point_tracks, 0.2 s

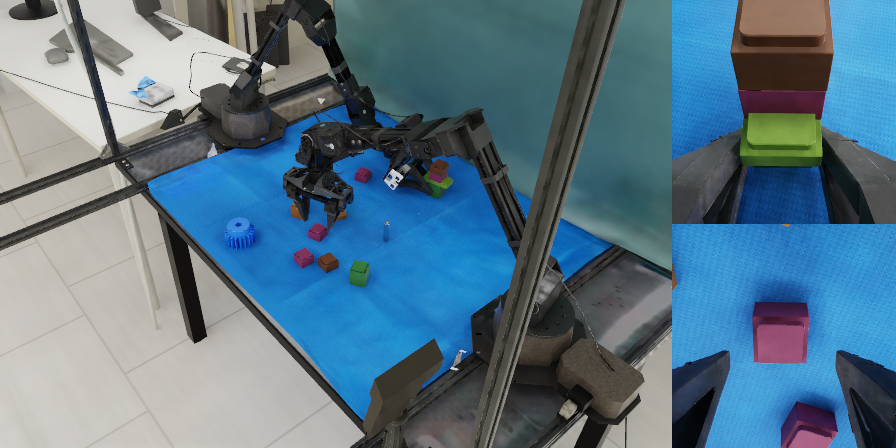R -39 -8 1328, 1 77 64, 85 34 -41, 57. L 232 -91 1469, 74 66 -14, -58 52 -62, 31. Camera 891, 0 -77 -64
0: (316.6, 175.3, 1.251)
1: (303.7, 214.6, 1.344)
2: (333.1, 226.3, 1.313)
10: (395.0, 153.9, 1.486)
11: (427.2, 191.2, 1.454)
12: (437.5, 181.0, 1.485)

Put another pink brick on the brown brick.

0: (316.4, 177.0, 1.254)
1: (303.3, 215.8, 1.348)
2: (333.1, 228.0, 1.315)
10: (395.0, 153.9, 1.486)
11: (428.8, 189.7, 1.458)
12: (436.0, 182.5, 1.481)
